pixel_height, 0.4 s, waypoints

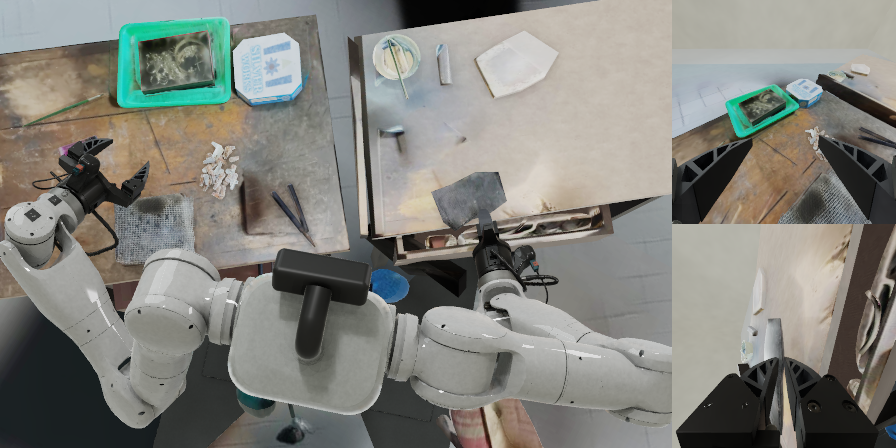R 288 1640 275, -5 50 87, 22 85 -48, 6. L -388 1509 369, 45 58 68, 84 -2 -53, 90. Camera 1691, 0 99 16, 100 0 0

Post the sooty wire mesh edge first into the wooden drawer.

R440208100487438481494
